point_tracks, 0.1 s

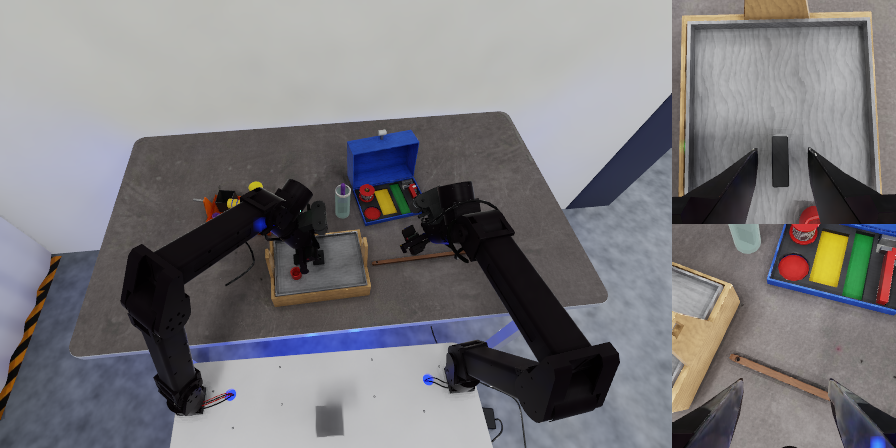R 192 19 823, -27 4 96, 87 -41 26, 55. L -49 71 870, 43 46 78, 12 83 -55, 32. Camera 881, -1 -55 -83
0: (446.9, 230.9, 0.708)
1: (404.5, 238.7, 0.814)
2: (430.4, 225.4, 0.833)
10: (290.7, 231.4, 0.776)
11: (317.1, 261.9, 0.856)
12: (315.3, 243.7, 0.884)

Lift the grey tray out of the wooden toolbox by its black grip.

0: (447.1, 230.9, 0.708)
1: (404.6, 238.8, 0.813)
2: (430.5, 225.4, 0.833)
10: (292.4, 232.7, 0.783)
11: (318.3, 262.9, 0.863)
12: (316.2, 244.3, 0.892)
